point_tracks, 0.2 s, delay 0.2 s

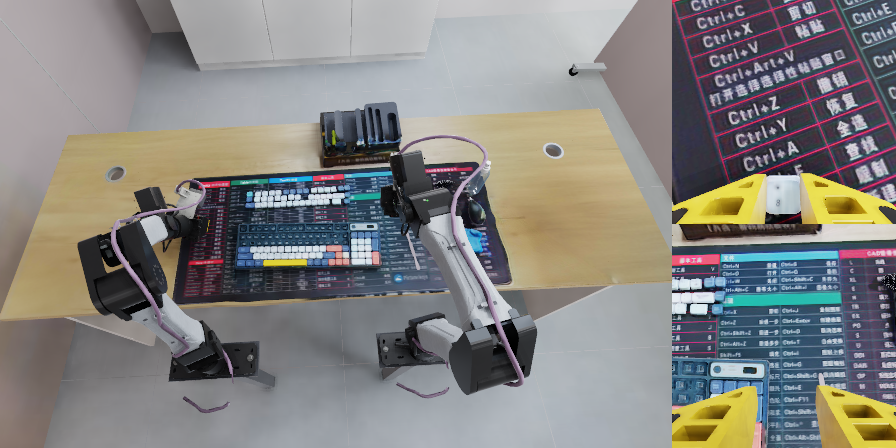R 145 -61 850, -1 -16 99, 100 -6 0, 30. L -387 -5 1036, 18 -11 98, 96 25 -14, 15. Camera 936, -1 -45 -89
0: (408.8, 202.9, 0.732)
1: (387.6, 198.4, 0.850)
2: (409.0, 197.1, 0.850)
10: (174.3, 227.3, 0.919)
11: (205.6, 223.8, 1.034)
12: (194.4, 220.7, 1.039)

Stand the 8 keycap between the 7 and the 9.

0: (408.8, 203.0, 0.731)
1: (387.5, 198.3, 0.850)
2: (408.9, 197.1, 0.850)
10: (171.1, 220.5, 0.884)
11: (201.2, 212.6, 0.999)
12: (190.7, 209.5, 1.001)
